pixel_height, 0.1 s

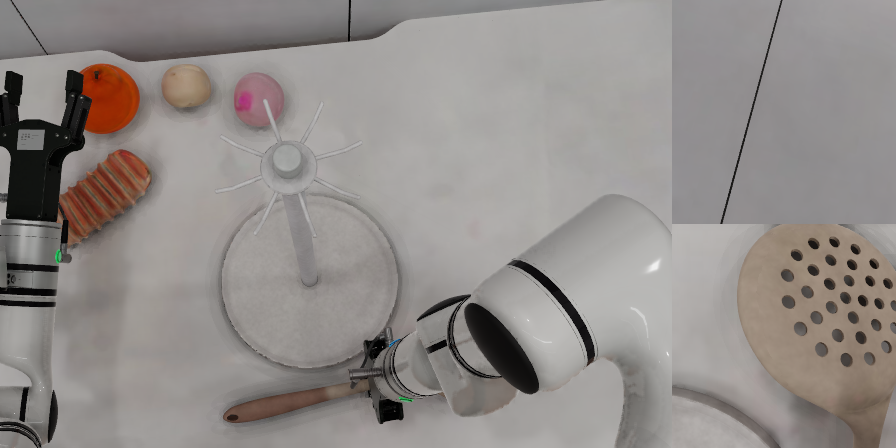R 42 973 96, -17 99 1, 18 5 -98, 14. L -291 772 369, 6 -21 98, 96 -27 -12, 63. Camera 1000, 0 96 28, 100 0 0

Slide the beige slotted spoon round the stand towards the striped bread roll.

R349396027498518502495
